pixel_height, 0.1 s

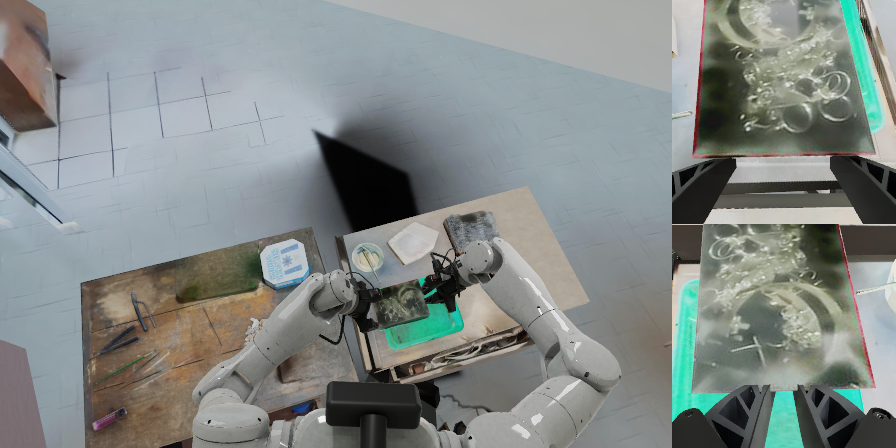R 277 1163 405, -46 88 -10, -20 0 98, 12. L 121 1169 364, 49 87 9, 21 -1 -98, 79. Camera 1241, 2 88 48, 100 -2 0

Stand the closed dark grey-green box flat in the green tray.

R429298080499499502499 L380311078501502499499
